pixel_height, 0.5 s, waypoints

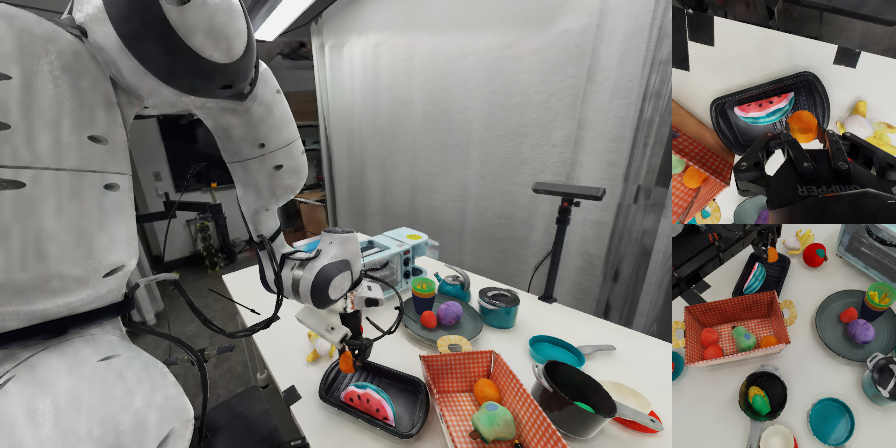R -13 511 509, -1 100 0, -71 0 71, 46. Camera 590, -3 29 96, 100 9 0

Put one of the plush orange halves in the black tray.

R354369039501489499460
